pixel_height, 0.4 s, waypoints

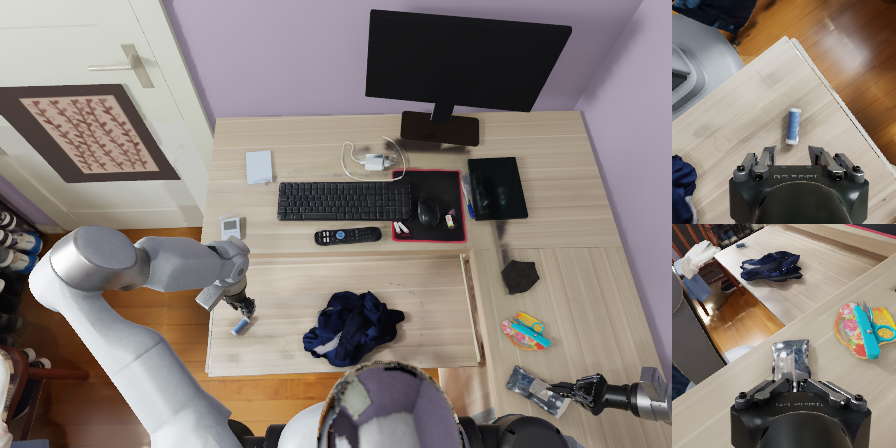R 492 1187 168, -69 68 23, 52 25 82, 4. L -266 1241 368, -4 99 -10, -82 2 57, 42. Camera 1314, -1 89 46, 100 1 0

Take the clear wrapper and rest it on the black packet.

R551390119500501500496 L242315068500507502501
